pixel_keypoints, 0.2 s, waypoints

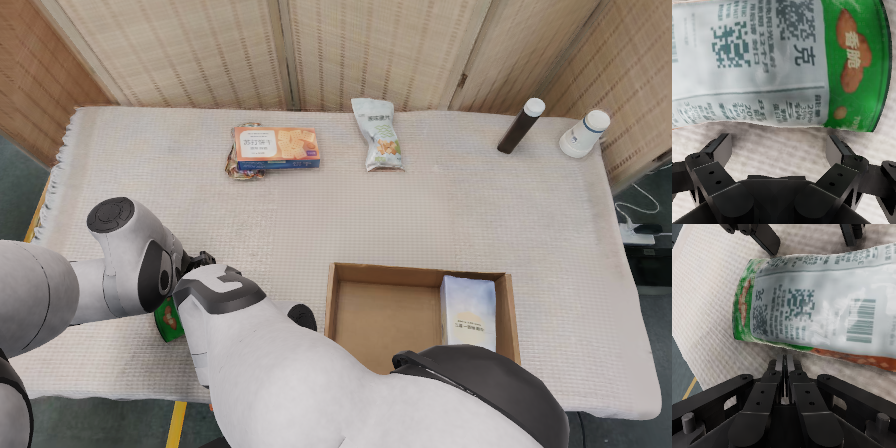R -266 229 806, -66 23 72, 67 -24 70, 1. L -331 126 866, 1 43 90, -95 29 -12, 85. Camera 858, 1 -38 -93

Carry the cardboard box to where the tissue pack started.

R401653505371658507377653502 L336578494335616492378595492
